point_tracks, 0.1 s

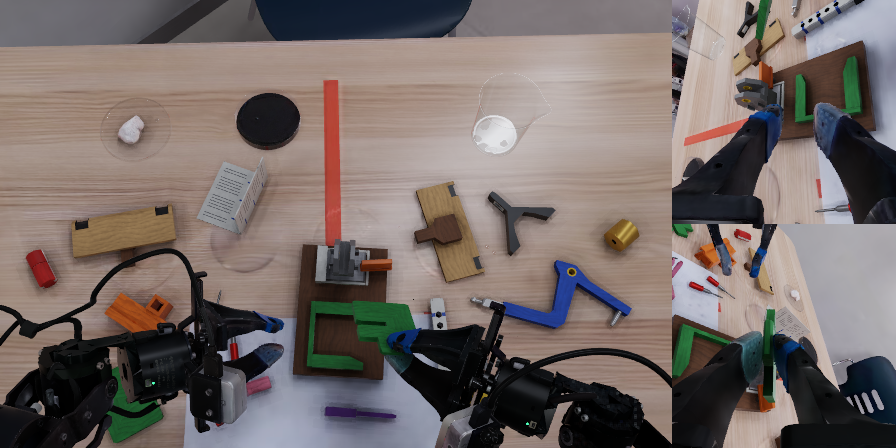R 54 117 663, -90 -32 28, 16 -86 -48, 6. L -60 116 705, 86 -13 49, -3 96 29, 20. Camera 814, 0 -33 -94
0: (513.5, 394.9, 0.629)
1: (389.1, 356.3, 0.669)
2: (394.4, 335.5, 0.657)
10: (162.3, 363.6, 0.646)
11: (277.7, 354.7, 0.711)
12: (277.9, 319.4, 0.700)

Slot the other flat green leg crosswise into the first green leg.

0: (513.5, 394.9, 0.629)
1: (389.7, 354.0, 0.668)
2: (393.8, 337.8, 0.659)
10: (129.0, 383.5, 0.645)
11: (245.5, 375.5, 0.716)
12: (243.2, 331.6, 0.706)
